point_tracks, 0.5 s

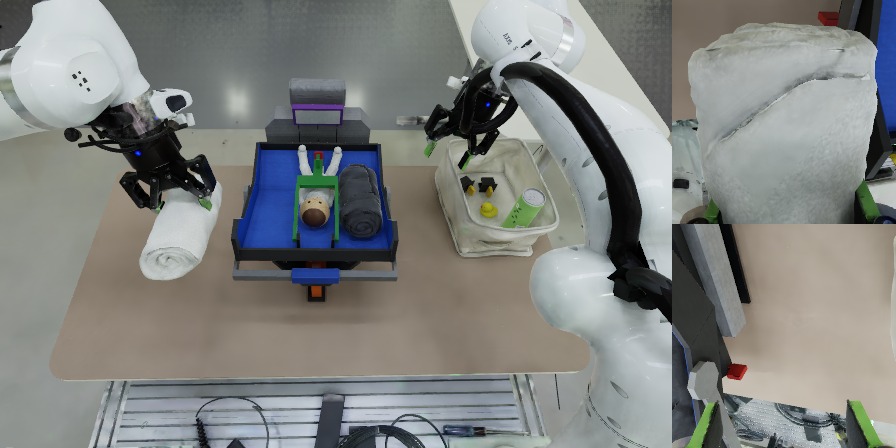R 233 -139 861, -35 74 57, 93 28 22, 79. L -258 -16 702, 23 75 62, 97 -20 -11, 71. Camera 897, 3 -55 -83
0: (474.3, 109.7, 0.793)
1: (423.3, 152.6, 0.850)
2: (463.5, 167.0, 0.872)
10: (155.1, 156.5, 0.628)
11: (214.0, 209.6, 0.697)
12: (165.5, 220.3, 0.707)

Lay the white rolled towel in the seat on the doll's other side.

0: (495.9, 119.8, 0.812)
1: (448.5, 161.2, 0.881)
2: (481.5, 170.2, 0.901)
10: (191.7, 122.4, 0.639)
11: (230.4, 184.7, 0.705)
12: (202.4, 189.0, 0.709)
